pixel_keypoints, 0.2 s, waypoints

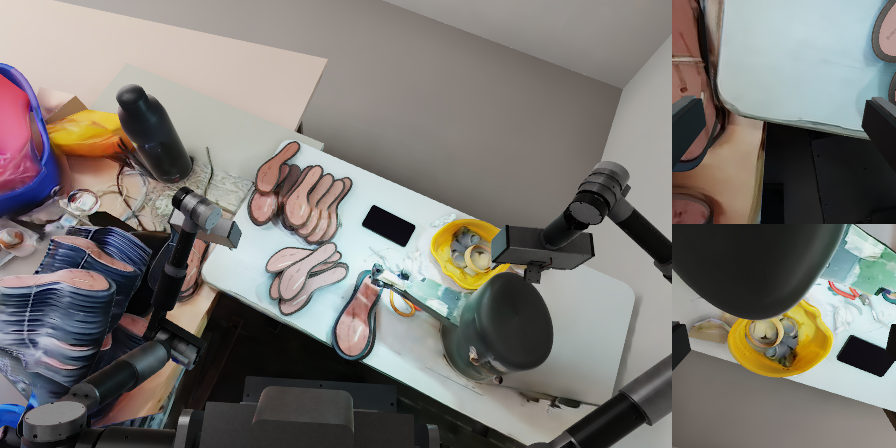R 371 90 980, -2 38 92, -99 -10 2, 82. L -310 52 1253, 1 36 93, 97 24 -11, 64. Camera 1356, 2 -39 -92

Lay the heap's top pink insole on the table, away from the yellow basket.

R701537501702570501653562501 L397505506419536505394521507
